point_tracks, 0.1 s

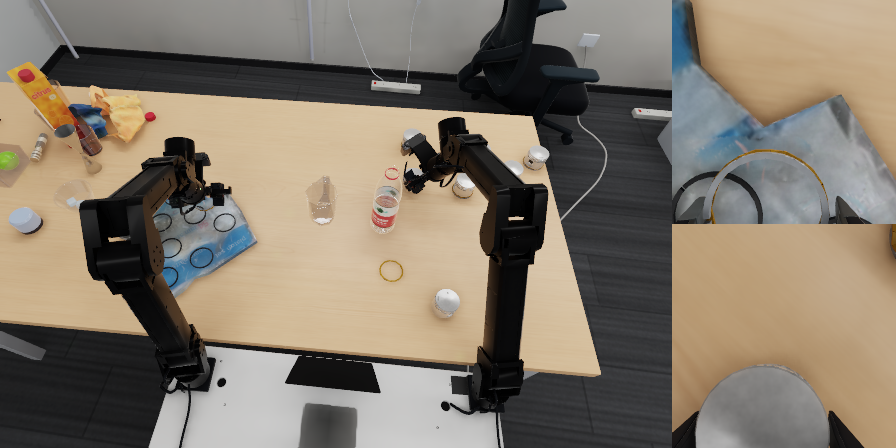R 218 -124 1064, -34 14 93, 77 -53 36, 57. L -340 -60 1003, -3 15 99, 100 -5 4, 58. Camera 867, 1 -54 -84
0: (441.3, 166.7, 0.952)
1: (405.5, 185.5, 1.050)
2: (425.1, 171.9, 1.077)
10: (188.5, 189.9, 0.884)
11: (219.7, 200.1, 1.004)
12: (189.2, 201.6, 1.001)

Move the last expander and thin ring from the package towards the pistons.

0: (440.3, 168.5, 0.957)
1: (403.2, 189.3, 1.052)
2: (426.7, 172.9, 1.085)
10: (194.6, 192.0, 0.878)
11: (223.8, 202.2, 0.997)
12: (198.3, 202.5, 0.996)
